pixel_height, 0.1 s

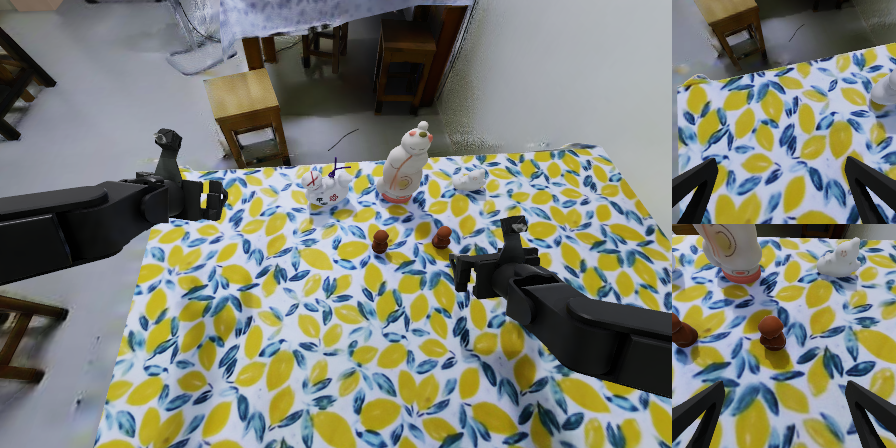R 269 516 232, -9 67 73, 99 1 12, 94. L -258 460 337, 11 74 66, 99 -1 -16, 96. Base. Camera 622, 0 86 50, 100 0 0

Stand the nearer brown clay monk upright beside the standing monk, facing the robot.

R497255118497500499506 L199193161500500500501 B500500500
